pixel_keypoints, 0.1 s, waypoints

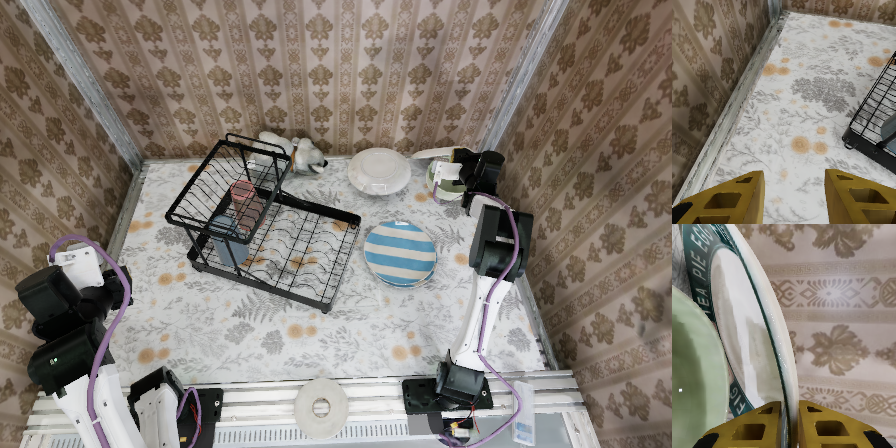R 358 -210 1100, -16 -68 72, 3 -73 -68, 6. L -441 100 714, -29 -35 89, 94 -28 20, 30. Camera 924, 1 -56 -83

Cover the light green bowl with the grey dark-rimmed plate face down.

R640422472622387467624379471 L256629500287572499263582501
